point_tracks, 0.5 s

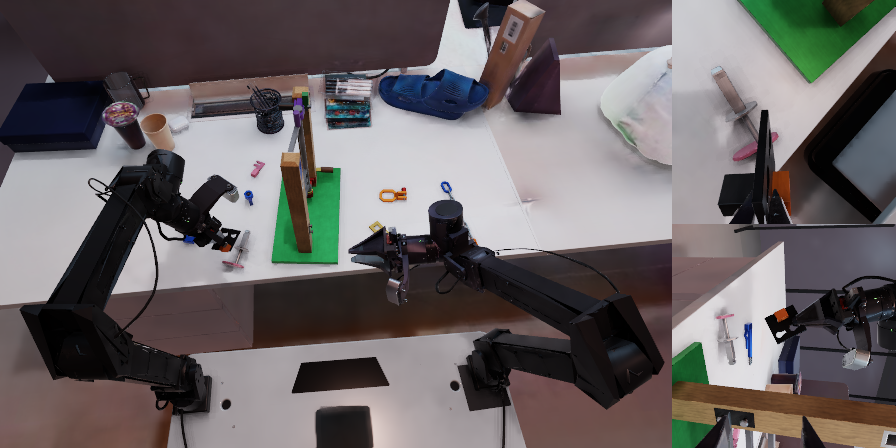R 40 61 777, -98 11 17, -20 -53 -83, 32. L -244 25 825, 33 34 88, 75 47 -47, 4. Camera 863, -2 -52 -85
0: (418.2, 248.7, 0.757)
1: (358.5, 260.6, 0.799)
2: (354.3, 248.5, 0.756)
10: (180.5, 214.8, 0.720)
11: (222.9, 238.5, 0.820)
12: (215.9, 233.0, 0.831)

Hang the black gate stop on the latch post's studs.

0: (418.3, 248.7, 0.757)
1: (358.6, 260.8, 0.799)
2: (354.3, 248.4, 0.756)
10: (221.1, 227.4, 0.691)
11: (250.8, 254.5, 0.793)
12: (250.2, 245.4, 0.802)
